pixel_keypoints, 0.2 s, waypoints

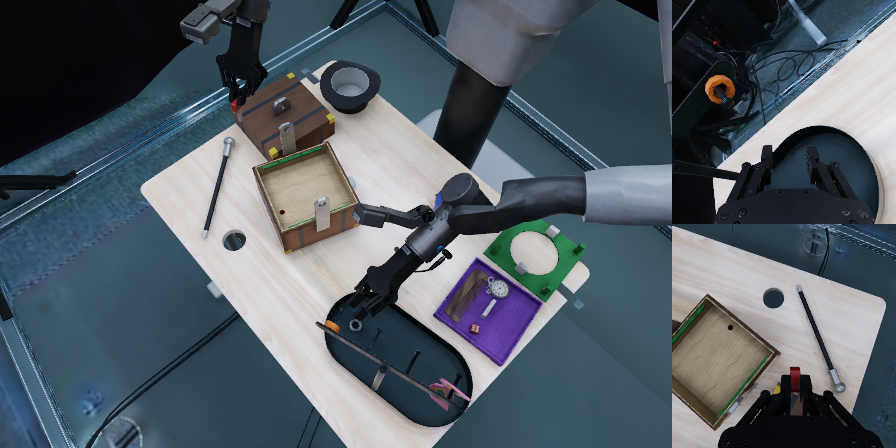R -177 -225 814, -25 80 54, -89 -41 20, 9. L 37 145 788, -70 70 14, -23 -40 89, 32. Camera 879, 0 -45 -90

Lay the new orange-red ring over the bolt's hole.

R411211501407317501397311499 L571544507515609486523623473
